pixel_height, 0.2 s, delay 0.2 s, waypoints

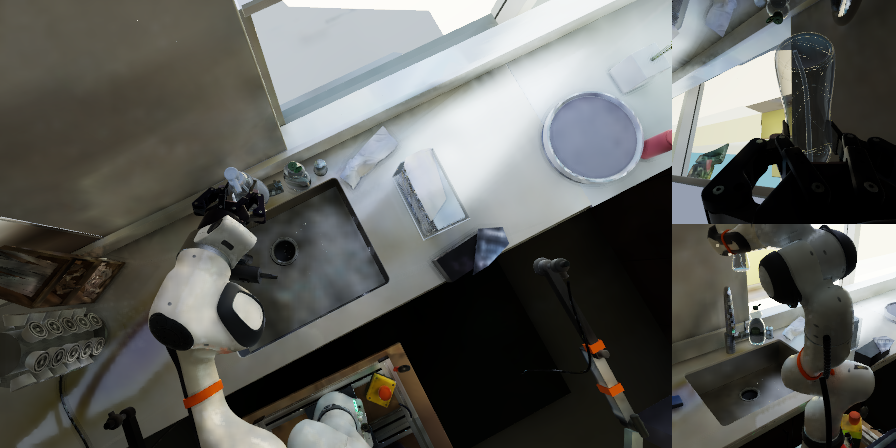R -189 777 193, 12 62 78, -99 1 14, 45. Camera 1332, 0 99 14, 100 0 0

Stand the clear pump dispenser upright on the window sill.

R272162541501498502460
